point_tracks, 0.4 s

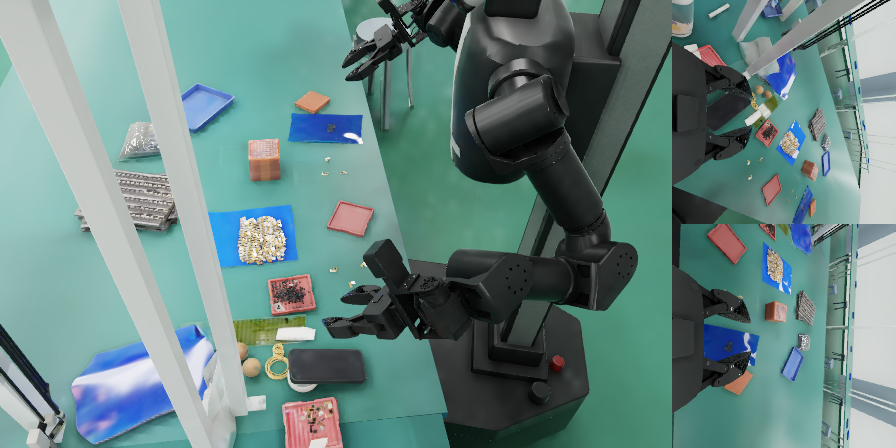R 28 -419 1571, -80 47 38, -13 -75 65, 55. L -2 160 1049, -67 11 74, 57 -57 59, 56. Camera 1083, 0 -69 -73
0: (382.3, 46.6, 1.526)
1: (348.2, 80.1, 1.546)
2: (344.3, 64.3, 1.595)
10: (382.3, 311.2, 0.961)
11: (346.5, 297.6, 1.072)
12: (323.1, 324.9, 1.027)

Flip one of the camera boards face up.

0: (374.3, 66.7, 1.547)
1: (351.7, 106.6, 1.580)
2: (343.1, 95.9, 1.608)
10: (378.5, 289.3, 1.044)
11: (357.8, 287.8, 1.162)
12: (338.2, 299.6, 1.138)
